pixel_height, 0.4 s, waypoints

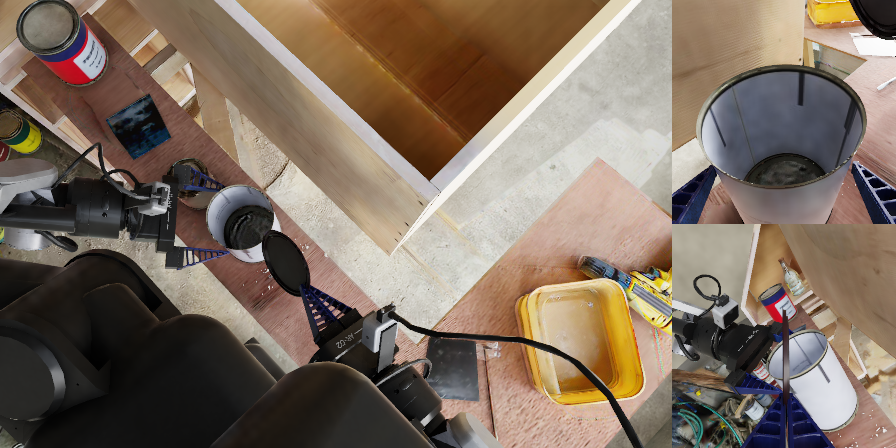R -41 779 74, -62 11 78, 72 48 50, 4. L -179 881 194, 94 34 -2, -2 0 -100, 99. Camera 985, 0 98 21, 100 0 0

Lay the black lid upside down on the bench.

R320303193539486446496 L226221104500500500489
